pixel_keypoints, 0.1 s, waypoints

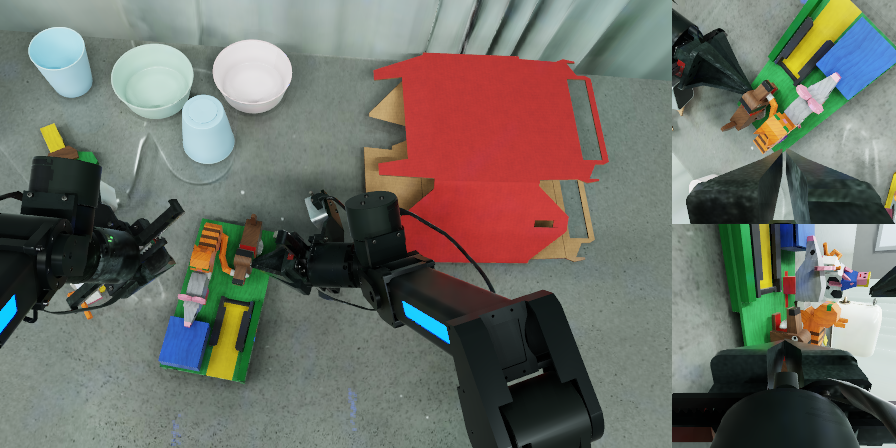R -102 54 838, -90 1 43, -39 -47 -79, 0. L -202 46 752, 35 10 93, -76 61 22, 3. Camera 853, 8 -40 -91

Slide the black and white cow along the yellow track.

R506561501430563502423554502 L260530490315556497349523484
